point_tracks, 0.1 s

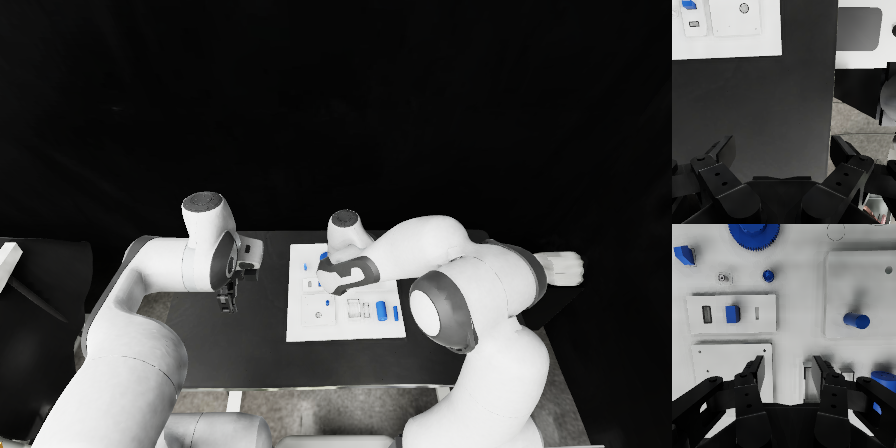R 17 187 1144, -2 62 79, 100 -2 3, 43. L -251 175 878, -3 66 75, 1 75 -66, 85. Camera 1093, 2 -65 -76
0: (342.2, 261.6, 1.050)
1: (331.5, 281.3, 1.143)
2: (350.7, 280.8, 1.145)
10: (226.2, 266.5, 0.788)
11: (232.0, 313.0, 0.843)
12: (239.6, 276.0, 0.913)

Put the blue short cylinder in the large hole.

0: (356.2, 254.3, 1.059)
1: (344.4, 275.6, 1.150)
2: (363.6, 275.0, 1.153)
